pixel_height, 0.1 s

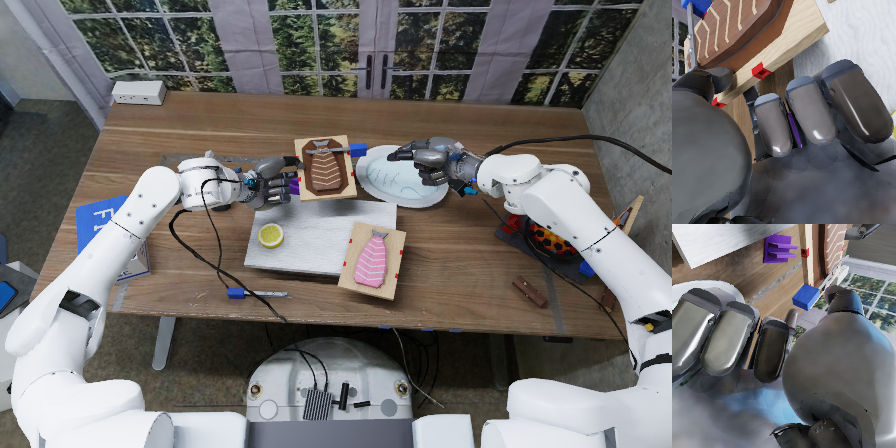R 133 729 586, -92 39 4, -32 -70 -63, 35, tips -58 -137 237, -56 -182 236, -25 -143 134, -4 -144 128, 9 -151 122. L -65 791 605, 96 9 28, -9 100 -3, 8, tips -76 150 218, -74 165 219, -40 140 131, -21 144 128, -4 149 121. Camera 986, 1 86 50, 100 -1 0

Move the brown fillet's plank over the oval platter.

R392154267512491489502t500500500i500500500 L303169195500500500492i500501500r500500500l500500500
